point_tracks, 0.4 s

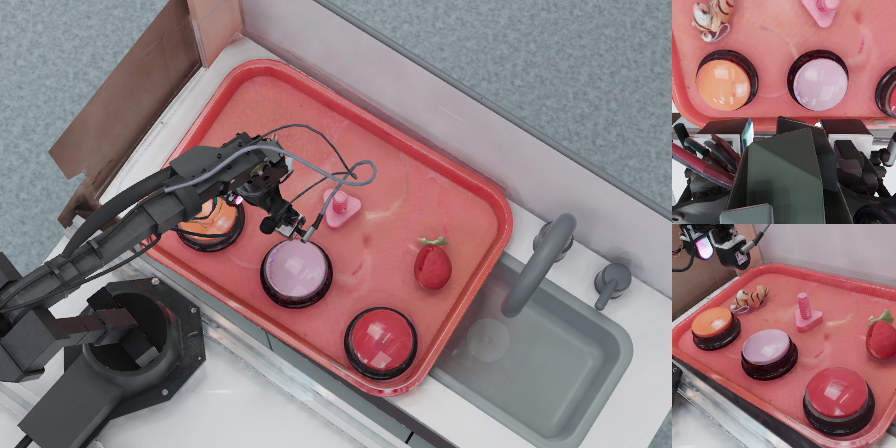R -84 -17 1223, 0 28 96, 84 53 -15, 42. Camera 1341, 0 -28 -96
0: (250.2, 172.9, 1.107)
1: (235.2, 193.7, 1.227)
2: (282.1, 223.5, 1.218)

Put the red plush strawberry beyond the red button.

0: (187.6, 163.3, 1.099)
1: (179.3, 184.6, 1.219)
2: (225.3, 216.5, 1.209)
